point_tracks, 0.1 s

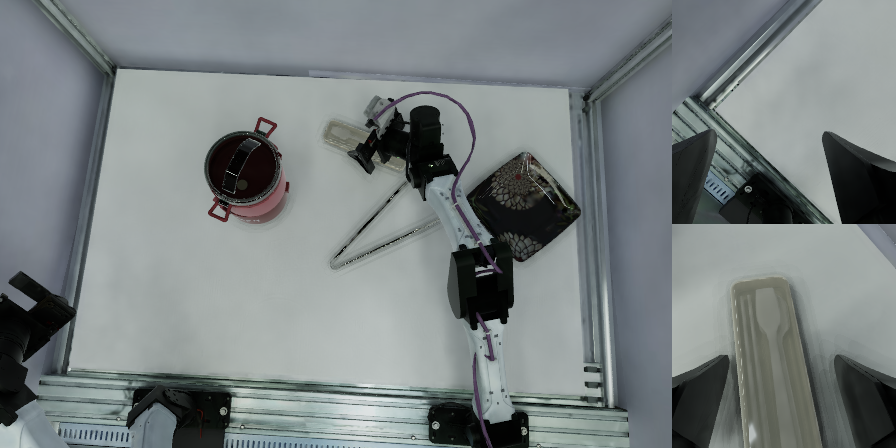R 60 -201 1045, -78 -39 48, 52 -84 17, 89. L -488 154 737, -42 -30 86, 74 -66 13, 89. Camera 1009, 0 -21 -98
0: (406.3, 153.8, 0.987)
1: (349.5, 156.5, 1.036)
2: (373.8, 118.4, 1.054)
10: (24.0, 359.4, 0.634)
11: (63.9, 295.5, 0.744)
12: (8.8, 341.5, 0.730)

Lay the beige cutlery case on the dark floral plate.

0: (406.1, 156.8, 0.994)
1: (349.6, 160.0, 1.043)
2: (373.9, 122.3, 1.064)
10: (24.1, 359.4, 0.634)
11: (64.2, 295.3, 0.744)
12: (8.6, 341.7, 0.730)
